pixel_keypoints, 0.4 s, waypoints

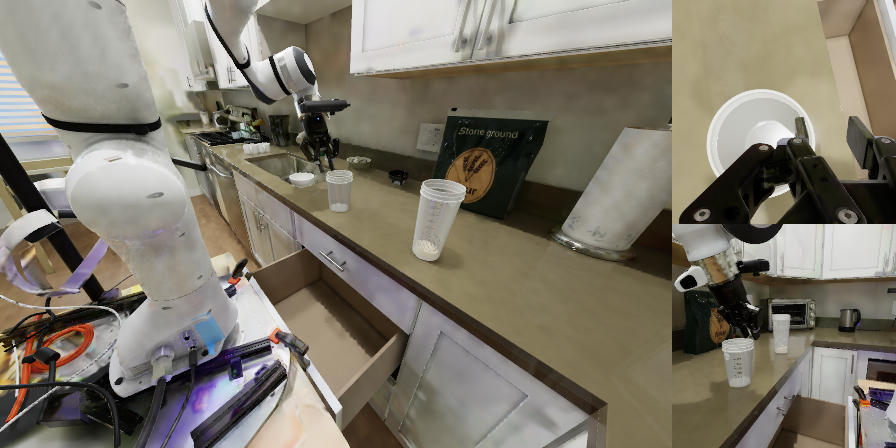R -30 -183 693, 27 96 5, -87 27 -42, 36. Camera 855, 0 -86 -51

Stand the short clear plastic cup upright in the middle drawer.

R483380533498430532486434539
